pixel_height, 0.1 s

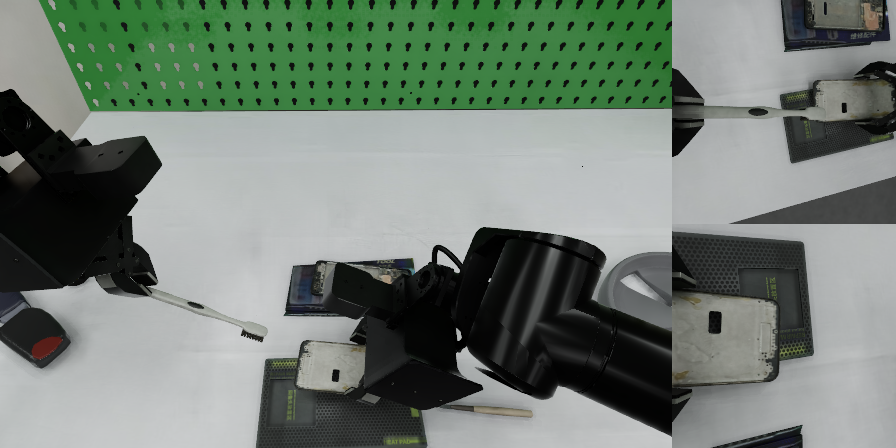R 31 540 260, -48 88 4, 10 1 99, 73. L -218 373 278, 33 94 -6, -16 0 -99, 10. Camera 580, 0 71 71, 100 -1 0

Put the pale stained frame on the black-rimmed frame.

R356342051501500500459 L139282207500500500493
